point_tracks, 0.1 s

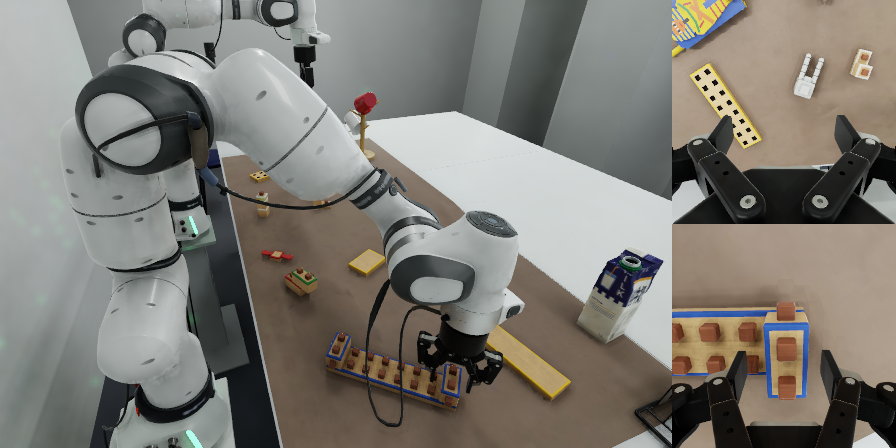R 212 292 670, 0 85 52, 93 19 -31, 62. L -101 -460 1293, 3 84 54, 22 53 -82, 88. Camera 647, 0 -85 -53
0: (462.3, 337.0, 0.607)
1: (428.2, 374.3, 0.682)
2: (473.4, 388.7, 0.657)
10: (305.3, 59.6, 1.228)
11: (310.2, 99.5, 1.249)
12: (305.7, 92.5, 1.338)

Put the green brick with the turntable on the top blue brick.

0: (465.3, 322.1, 0.598)
1: (430.2, 361.2, 0.674)
2: (476.0, 376.1, 0.647)
